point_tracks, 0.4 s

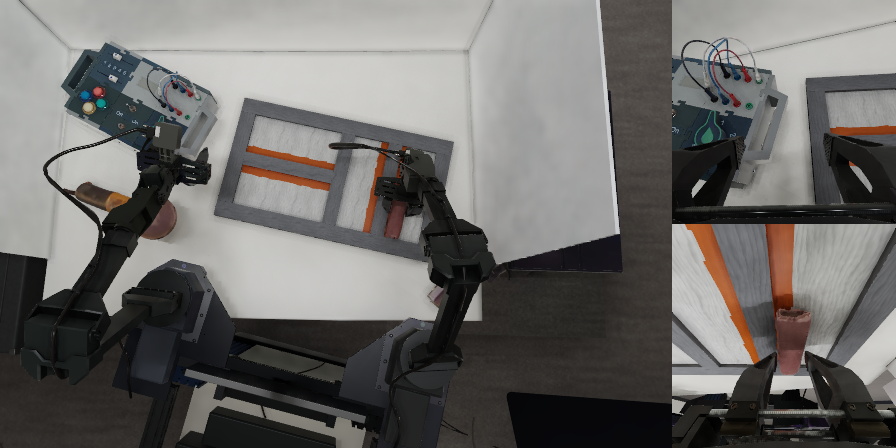R 159 -32 1178, -8 47 88, 97 23 -3, 38. L -333 -169 1042, 10 -59 80, 97 23 4, 67. Camera 1202, 0 -16 -99
0: (408.6, 186.1, 1.073)
1: (387.0, 209.0, 1.179)
2: (409.3, 214.2, 1.177)
10: (167.4, 175.7, 0.946)
11: (207.6, 153.7, 1.044)
12: (169.4, 144.5, 1.040)

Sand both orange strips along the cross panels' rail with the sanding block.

0: (411.5, 171.9, 1.081)
1: (397.3, 197.7, 1.187)
2: (404.9, 199.4, 1.186)
10: (167.3, 175.7, 0.946)
11: (207.5, 153.5, 1.044)
12: (169.3, 144.4, 1.040)
